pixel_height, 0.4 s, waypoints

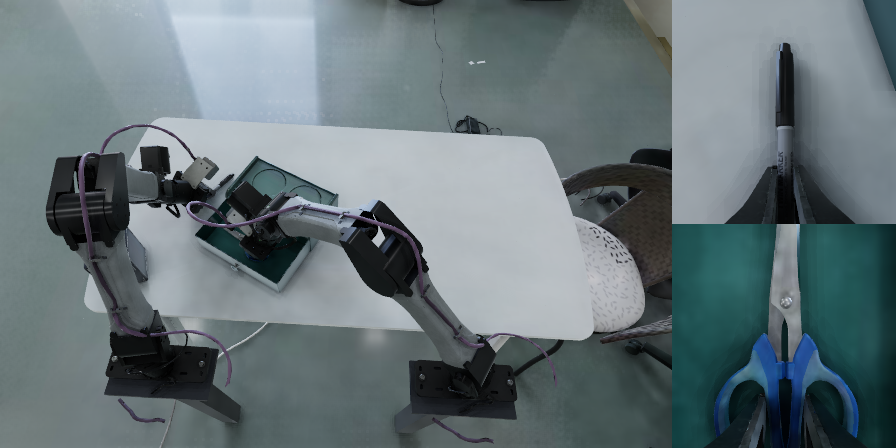R -171 897 472, -33 92 20, 51 -1 86, 20. L -314 904 631, 41 75 52, 77 2 -64, 8. Camera 918, 2 86 51, 100 -2 0

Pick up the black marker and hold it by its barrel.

R260237092499503499480 L202180087493500500492
